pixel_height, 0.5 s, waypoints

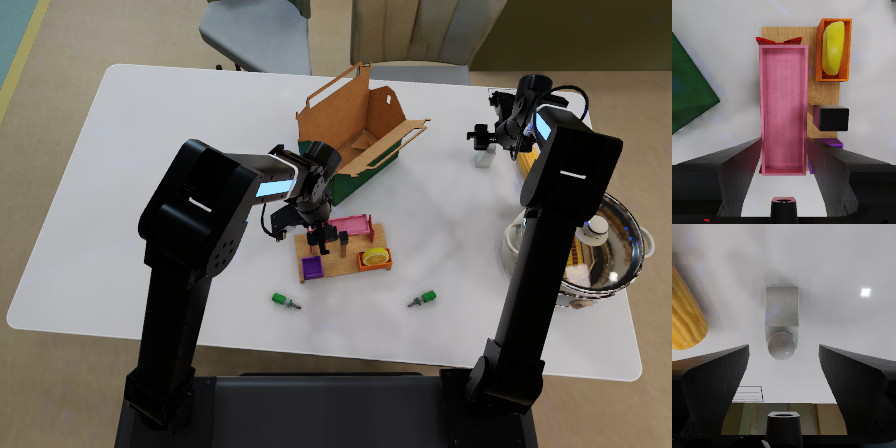R 383 825 568, 2 94 33, -100 0 5, 57. L -18 792 340, 21 98 3, 16 0 -99, 43. Camera 912, 0 92 40, 100 0 0

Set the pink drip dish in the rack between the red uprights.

R489151060501501500499 L328234078500501500457
